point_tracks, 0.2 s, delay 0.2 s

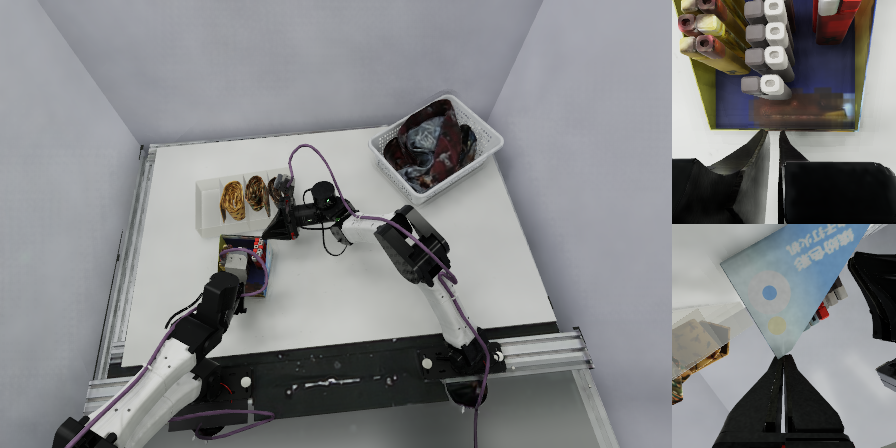R -184 24 998, -99 15 5, 4 52 -85, 0. L -256 170 973, 0 -37 93, 99 11 4, 8. Camera 987, -2 -48 -87
0: (310.8, 226.3, 0.992)
1: (266.5, 231.1, 1.006)
2: (265.6, 235.2, 0.989)
10: (223.7, 318.0, 0.862)
11: (242.0, 290.5, 0.974)
12: (231.1, 289.4, 0.973)

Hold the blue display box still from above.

0: (311.6, 228.3, 0.999)
1: (268.0, 234.0, 1.016)
2: (267.0, 237.9, 0.999)
10: (224.2, 317.6, 0.864)
11: (242.1, 290.3, 0.976)
12: (231.6, 289.3, 0.975)
